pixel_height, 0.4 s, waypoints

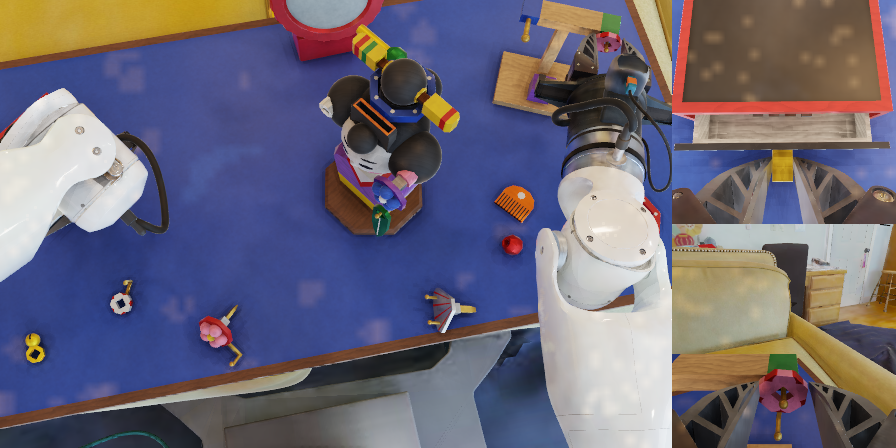R 308 701 465, 24 25 94, 97 0 -25, 30. L -299 795 324, -31 91 27, 65 -1 76, 12. Camera 1036, 0 94 34, 100 0 0

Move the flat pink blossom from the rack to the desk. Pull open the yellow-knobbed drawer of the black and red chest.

R604064337500500500470 L107214240499500500488
